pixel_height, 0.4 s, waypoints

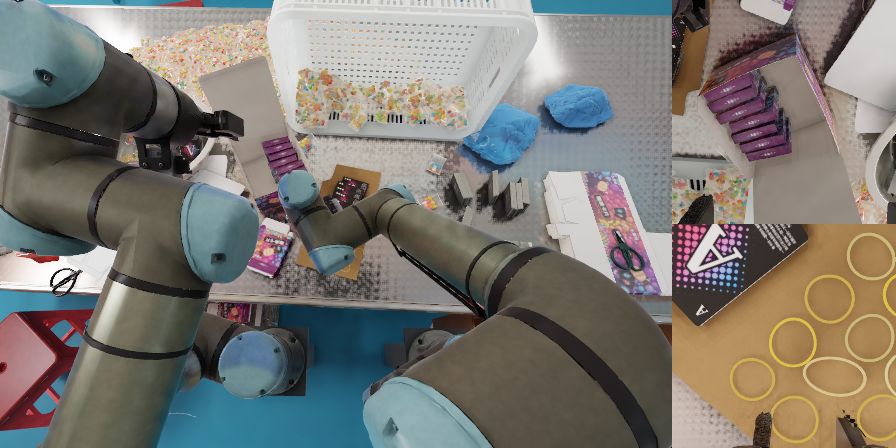R -79 808 269, 0 100 0, 45 0 -89, 36. L -226 435 342, 0 89 46, -100 0 0, 88. Camera 852, -1 93 37, 100 2 0

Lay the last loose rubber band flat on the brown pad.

R347239085500500500501
